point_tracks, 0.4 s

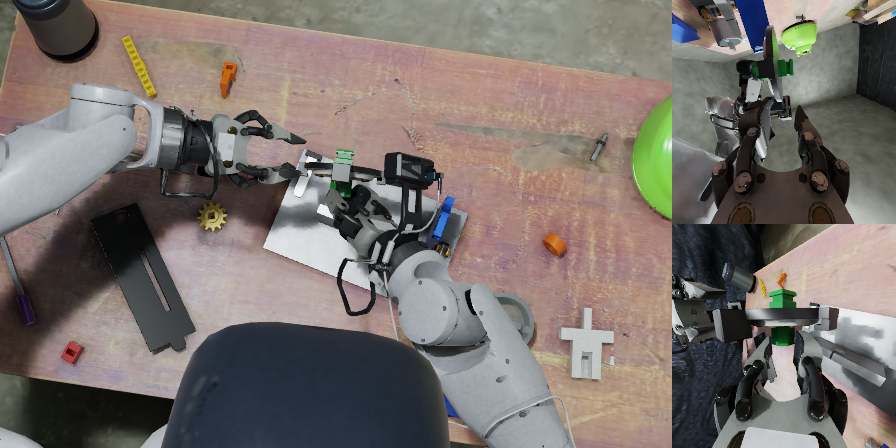R 7 -36 1135, -51 -58 63, 72 10 68, 30. L -52 -89 1082, 95 11 30, 15 -98 -9, 27. Camera 1303, 0 -15 -99
0: (389.8, 250.8, 1.059)
1: (327.5, 195.1, 1.118)
2: (353.8, 199.7, 1.152)
10: (203.4, 141.6, 1.046)
11: (298.3, 136.7, 1.080)
12: (293.1, 172.9, 1.084)

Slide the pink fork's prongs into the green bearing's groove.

0: (380.6, 302.7, 1.060)
1: (333.1, 243.6, 1.134)
2: (343.3, 246.9, 1.147)
10: (201.7, 130.5, 1.055)
11: (294.2, 135.8, 1.097)
12: (284.6, 169.3, 1.105)
